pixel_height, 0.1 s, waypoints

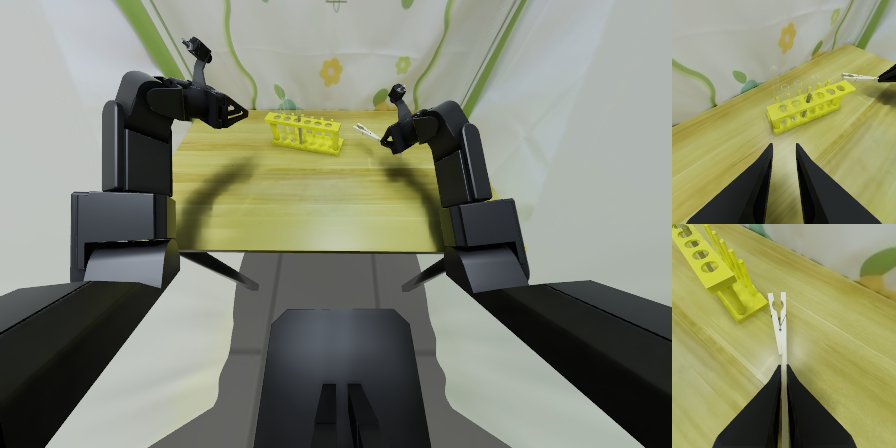R 143 353 475, -43 71 56, 78 -1 62, 6. L -238 270 476, 52 53 67, 79 0 -61, 26. Base. Camera 426, 0 87 49, 100 -1 0

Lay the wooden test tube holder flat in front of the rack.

R377150082501495503494 L240111155501500501501 B500500500
